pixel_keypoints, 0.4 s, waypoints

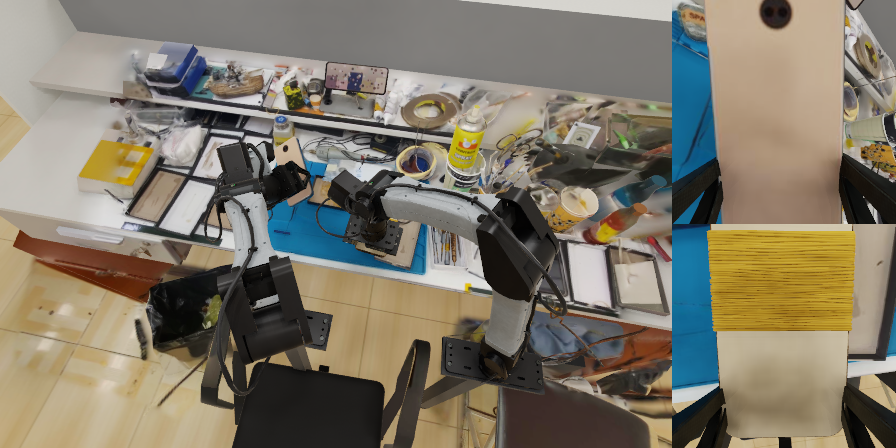R 87 47 863, 7 39 92, 95 26 -19, 75. L -98 -97 847, 46 -26 85, 77 -37 -52, 75. Camera 838, 0 -53 -85

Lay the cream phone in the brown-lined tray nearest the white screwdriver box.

R536497493520518494552532498 L427451493474425490450446487
